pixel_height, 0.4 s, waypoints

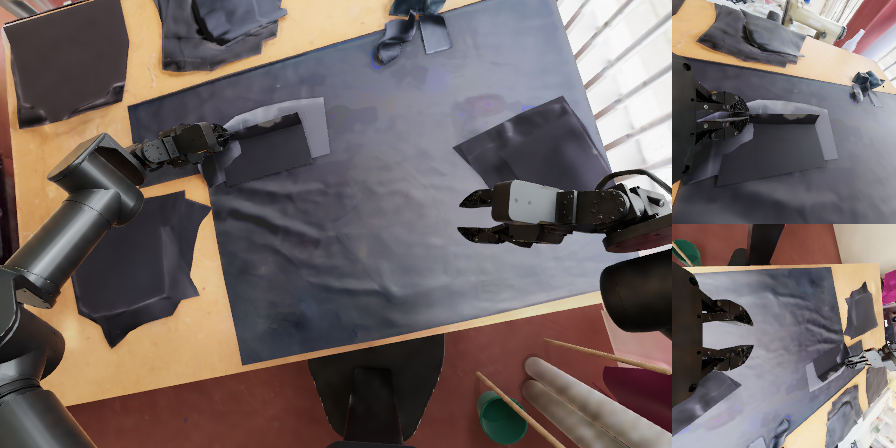R 169 626 81, -50 86 10, 11 -5 99, 35. L -367 768 310, 28 83 48, 26 42 -87, 9. Camera 815, -11 99 11, 99 11 0

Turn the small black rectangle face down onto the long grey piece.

R468218189500500500501 L222133037502499501491
